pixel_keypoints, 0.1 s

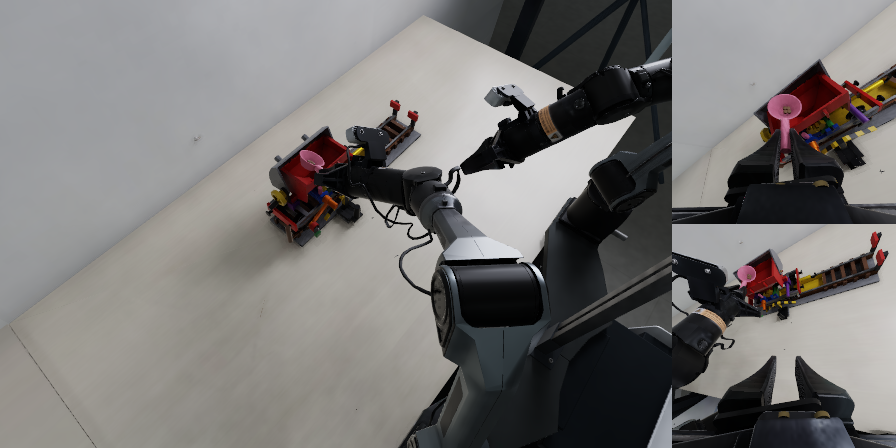R 241 -105 724, -62 33 71, 66 -28 70, 25. L -16 -93 782, -67 -19 72, 74 -6 67, 12. Camera 797, 0 -52 -85

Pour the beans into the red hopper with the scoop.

R701362500629415497641408502 L533435483489424478481421486
